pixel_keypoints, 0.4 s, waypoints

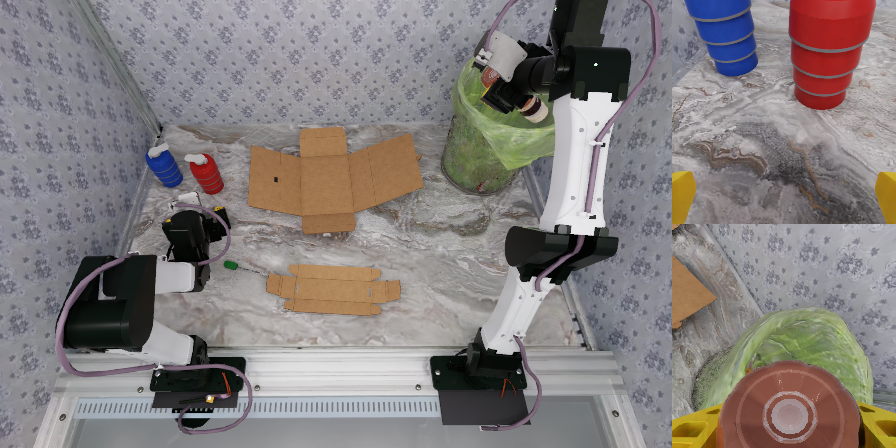R 315 -281 695, -14 -34 93, 51 -83 -23, 52. L -355 -21 921, -29 -53 80, 95 -25 18, 93. Camera 853, -1 -50 -87

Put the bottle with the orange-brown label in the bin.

R687289697645300658663283678 L362528500385480500340496500
